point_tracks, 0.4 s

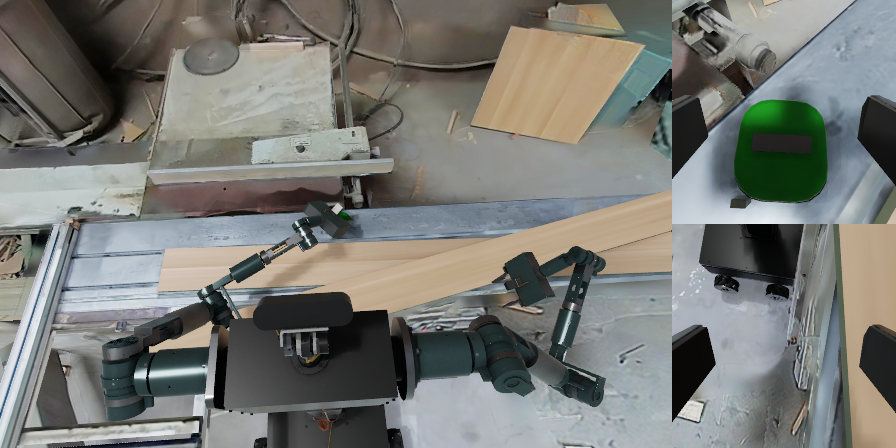R 560 233 1273, -41 52 75, -23 -85 47, 79. L 24 -33 1443, 50 -12 86, 72 61 -33, 80. Camera 1328, 0 -47 -88
0: (530.5, 278.4, 1.183)
1: (508.7, 307.2, 1.250)
2: (495.9, 279.4, 1.296)
10: (325.8, 218.8, 1.340)
11: (351.8, 223.3, 1.426)
12: (333.0, 207.4, 1.459)

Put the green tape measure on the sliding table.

0: (530.5, 278.4, 1.183)
1: (508.7, 307.3, 1.249)
2: (495.9, 279.4, 1.296)
10: (325.5, 220.9, 1.356)
11: (351.3, 225.5, 1.442)
12: (332.9, 209.5, 1.475)
